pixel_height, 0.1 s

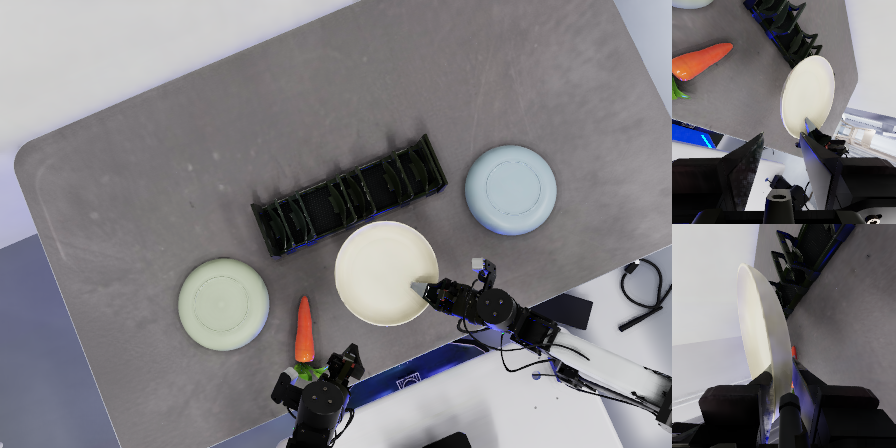R 140 1242 5, -83 45 31, 43 89 -16, 11. L 7 1148 -118, 30 75 59, 34 -66 67, 41. Camera 1393, -1 99 10, 100 1 0

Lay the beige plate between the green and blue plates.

R417287155500499502489 L347358243498498501499
